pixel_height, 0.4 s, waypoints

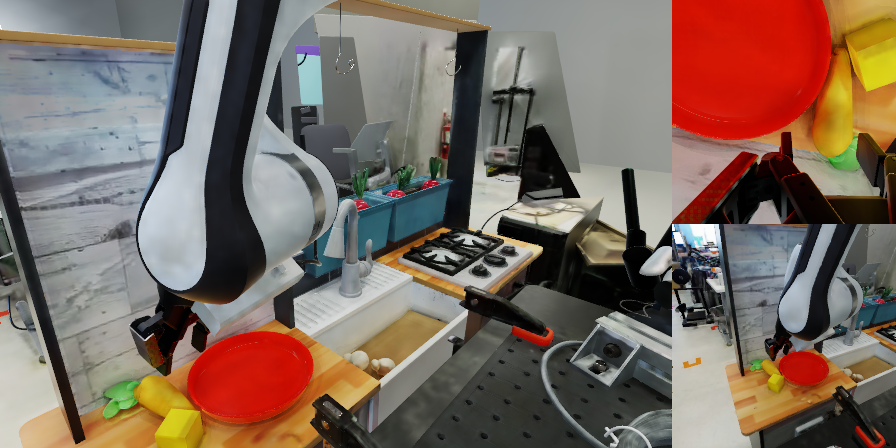R -202 332 419, -27 95 14, -49 -1 -87, 51. Camera 416, 0 34 94, 100 0 0

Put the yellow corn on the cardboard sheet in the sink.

R161359078503502503499
